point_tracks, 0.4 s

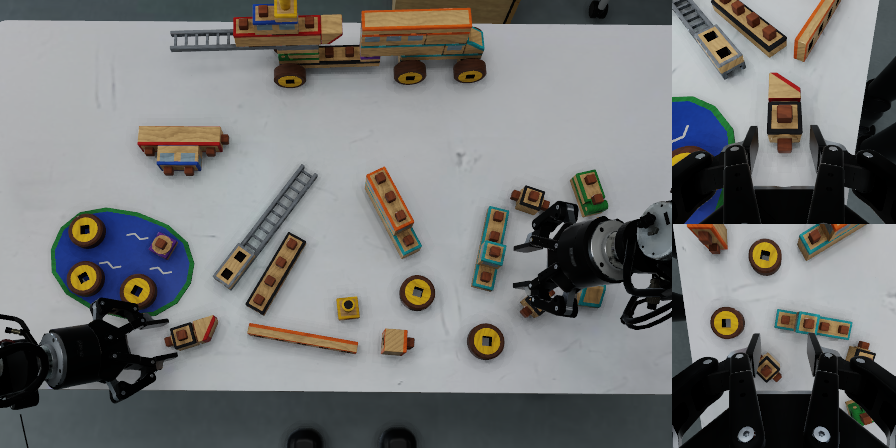R 246 57 883, -33 18 92, 9 -97 22, 46. L -244 165 955, 67 -2 74, 30 92 -25, 47. Camera 1005, 0 -26 -97
0: (585.9, 254.6, 0.772)
1: (523.2, 292.3, 0.875)
2: (524.6, 242.6, 0.890)
10: (84.1, 354.0, 0.866)
11: (170.0, 363.0, 0.947)
12: (158.6, 317.6, 0.964)

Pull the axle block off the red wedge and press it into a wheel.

0: (553.1, 245.0, 0.778)
1: (476.3, 285.2, 0.865)
2: (484.5, 237.9, 0.890)
10: (99.5, 351.6, 0.881)
11: (182.6, 359.3, 0.962)
12: (172.2, 317.6, 0.977)
